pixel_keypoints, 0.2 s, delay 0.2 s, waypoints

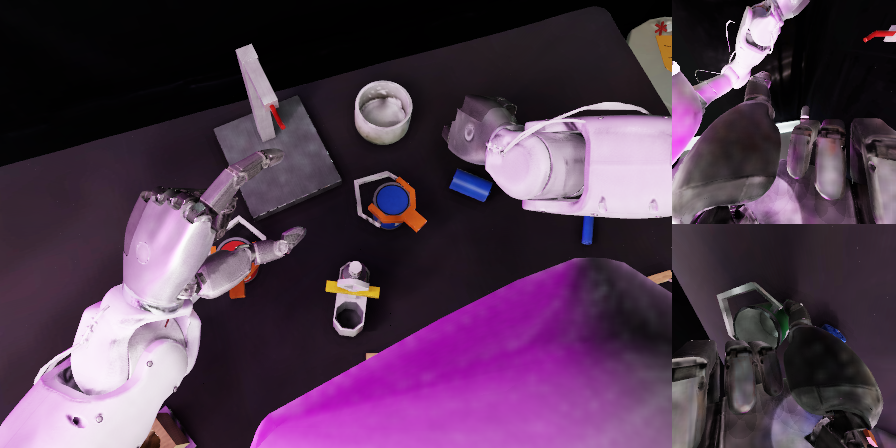R 237 -136 862, 42 -18 89, 74 64 -22, 59, tips -48 -65 196, -46 -139 201, -24 -81 96, -2 -80 89, 17 -88 80. L -56 -26 552, 80 -42 43, -24 -88 -41, 72, tips -50 59 189, -52 147 194, -24 86 93, -4 87 86, 15 92 76. Camera 795, 0 -33 -94

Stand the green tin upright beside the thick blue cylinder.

R633378501624346503672400499t500500500i500499500 L337538500432395497459522502t500501500i500499500
